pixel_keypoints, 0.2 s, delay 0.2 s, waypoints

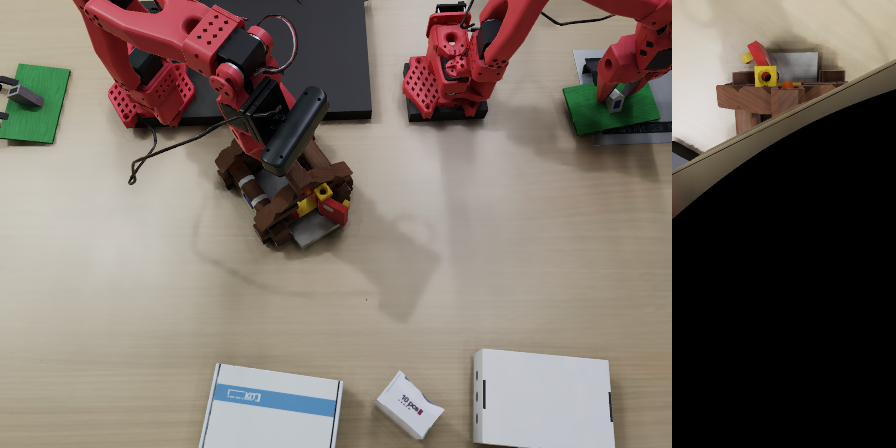R -58 -80 620, 9 42 90, -84 53 -16, 19. L 358 -169 721, 1 36 93, -98 19 -6, 31. Camera 641, -1 -36 -93

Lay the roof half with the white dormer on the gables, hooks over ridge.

R425297523457389517437407521 L827209500757310499797299500
